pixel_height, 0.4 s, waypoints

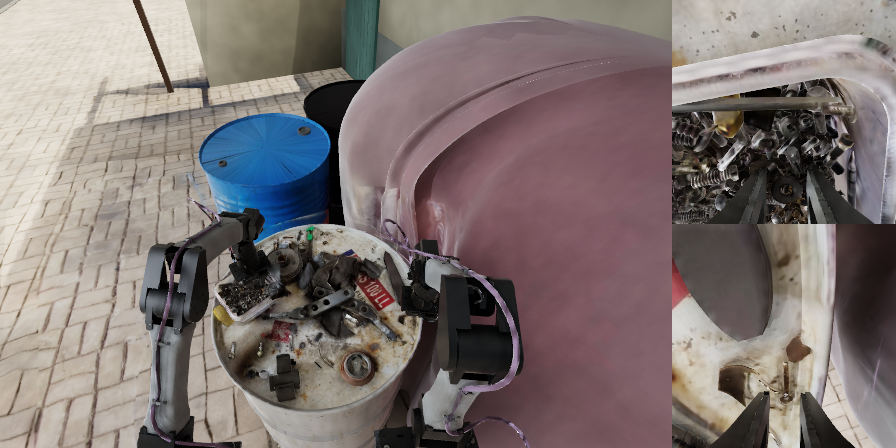R 202 793 436, 1 99 13, 99 1 -12, 14. L -244 798 537, 3 100 -2, 85 -1 53, 20. Camera 834, -1 72 70, 100 2 0

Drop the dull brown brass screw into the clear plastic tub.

R416313041500500500499 L257284035499501501491
